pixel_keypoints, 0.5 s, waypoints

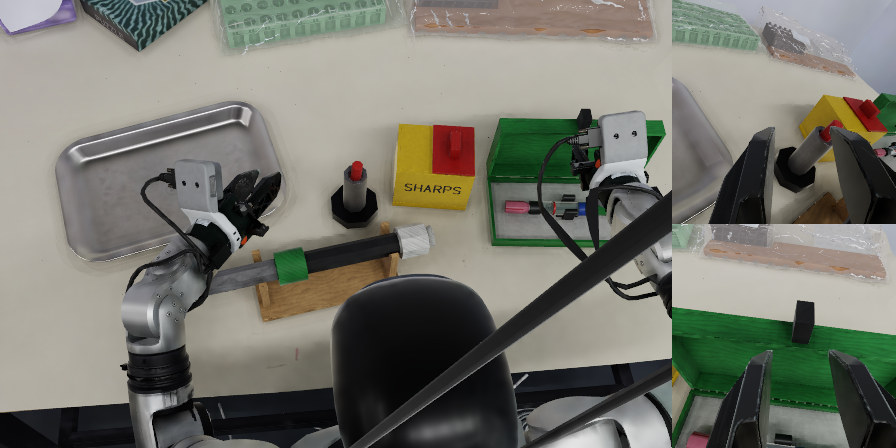R 325 -107 937, -4 -64 77, 99 -11 -4, 31. L -87 -56 887, 51 -66 55, 80 12 -58, 31. Camera 908, 0 -48 -87

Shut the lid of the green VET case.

R779450505732362501775364503 L369531500443434501414428498
